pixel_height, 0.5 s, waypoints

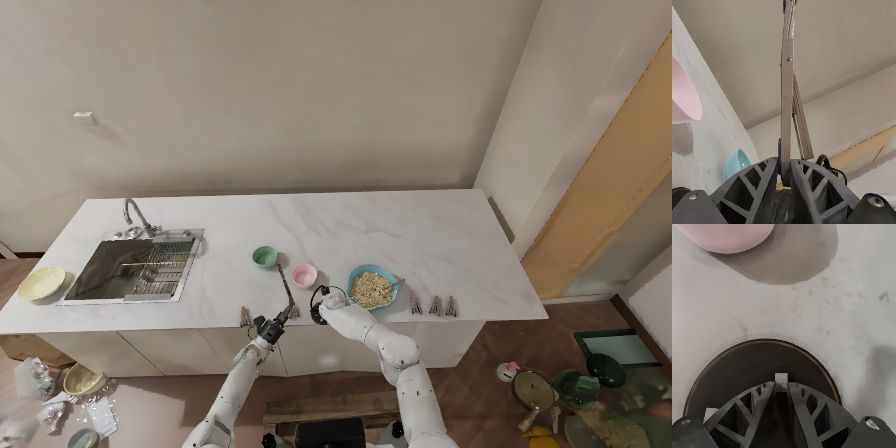R -62 1230 699, -16 86 49, 96 1 29, 7. L -187 1117 641, 57 -23 79, 19 -90 -39, 7. Camera 1250, -1 72 69, 100 2 0

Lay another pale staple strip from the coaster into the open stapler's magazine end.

R326302059500498499495 L292306132499500499493
